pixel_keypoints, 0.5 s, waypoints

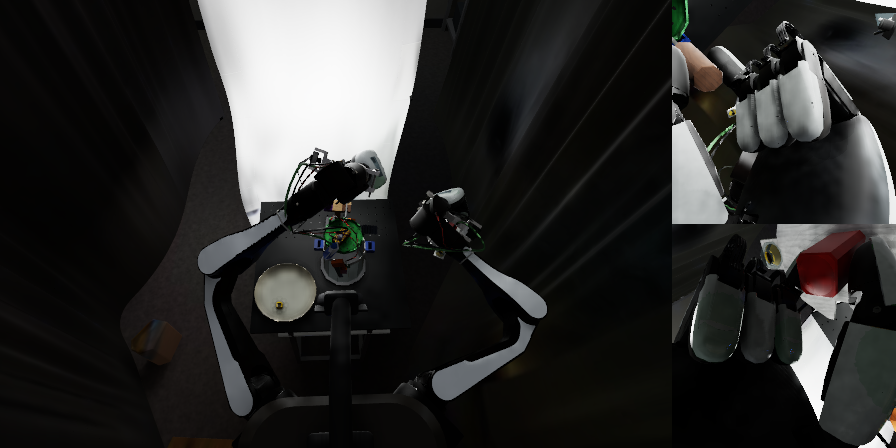R 337 17 1117, 3 58 82, -44 74 -51, 26, tips 39 97 69, 43 48 76, 23 76 1, 39 72 -12, 53 71 -25. L 26 -76 953, -13 64 76, 69 -49 53, 17, tips 33 -94 75, 36 -54 81, 15 -76 10, 30 -76 -4, 44 -76 -15. Camera 1157, 1 -54 -84

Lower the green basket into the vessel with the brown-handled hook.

R623471500614505494612512506t500500500i500500500m500500500r500500500 L518401501513453496508458505t500500500m500500500r500500500
